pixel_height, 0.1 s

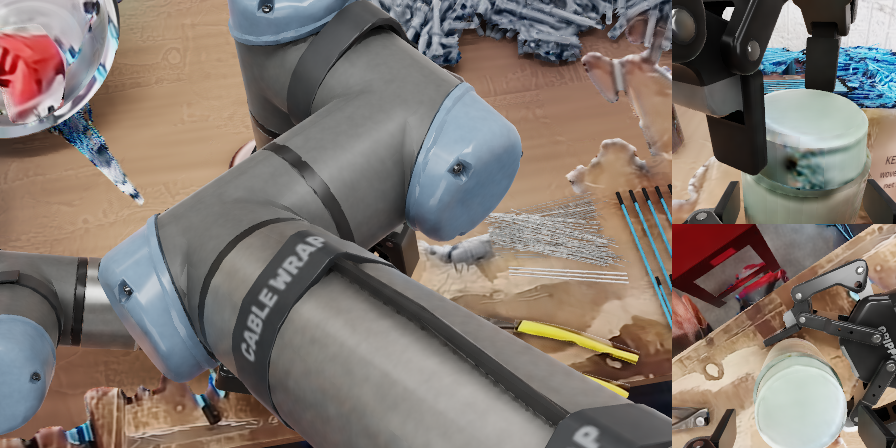R -42 639 403, 1 100 1, -91 0 41, 88. L -41 697 396, 95 31 8, 8 0 -100, 88. Camera 743, -5 81 58, 100 6 0

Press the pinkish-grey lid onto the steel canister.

R347257147497500501500 L293306063501503503499
